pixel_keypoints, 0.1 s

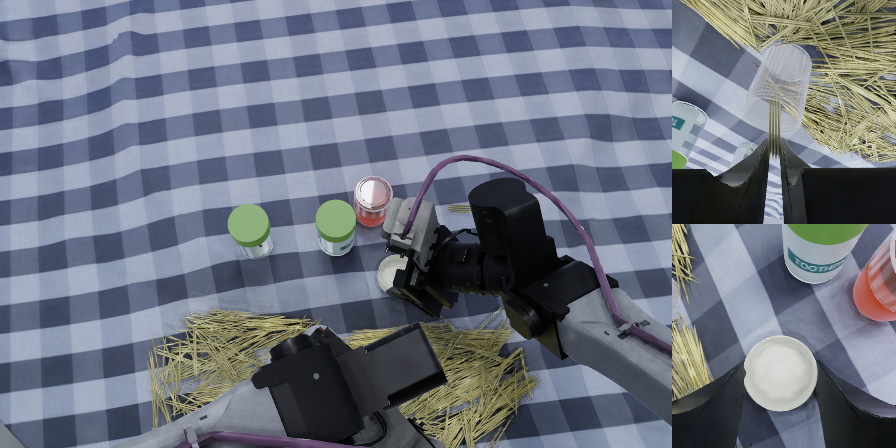R 80 63 761, -77 -2 63, 31 -89 35, 49. L -22 146 678, 7 11 99, -65 76 -4, 8. Camera 757, -1 -34 -94

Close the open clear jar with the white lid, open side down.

R648584500555607501568540499 L469710500470709500492671500
